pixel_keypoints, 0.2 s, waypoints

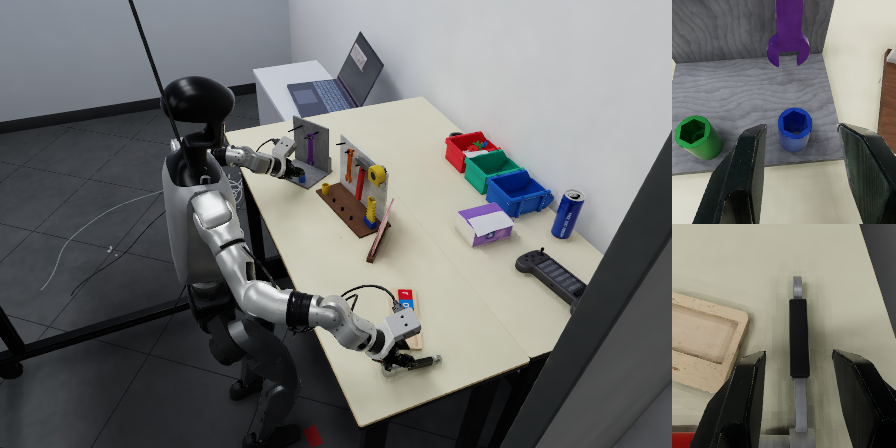R 149 267 1031, 71 39 58, 27 61 -74, 35. L -116 -162 1530, 56 3 83, 74 43 -52, 39. Camera 913, 0 -77 -64

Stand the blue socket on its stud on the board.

R533671501568677503579712498 L434413500469427499453415502
